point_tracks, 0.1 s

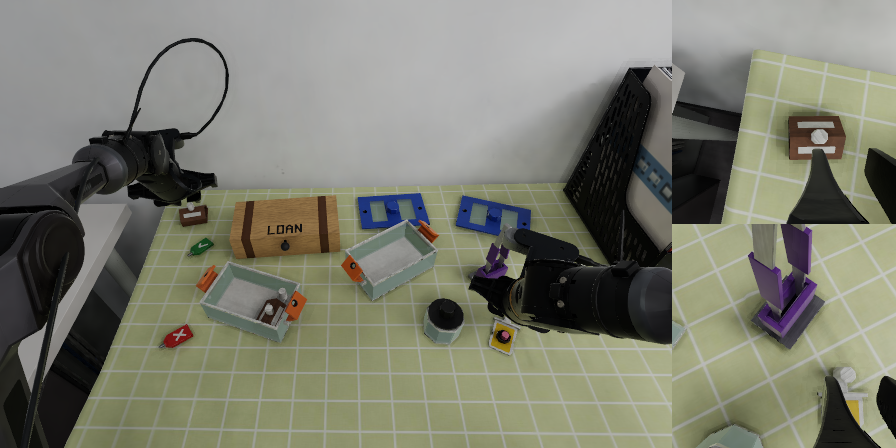R 272 122 573, 26 24 93, 88 34 -34, 29. L -285 -51 722, -6 21 98, 98 -16 9, 28. Camera 567, -3 -67 -74
0: (533.4, 300.3, 0.461)
1: (499.2, 298.2, 0.581)
2: (532.9, 311.4, 0.564)
10: (162.2, 176.0, 0.605)
11: (199.7, 195.1, 0.724)
12: (173.9, 199.1, 0.720)

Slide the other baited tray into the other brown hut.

0: (532.9, 300.4, 0.461)
1: (499.5, 298.5, 0.581)
2: (533.7, 311.9, 0.564)
10: (158.1, 171.1, 0.607)
11: (195.3, 191.5, 0.726)
12: (168.8, 195.7, 0.720)
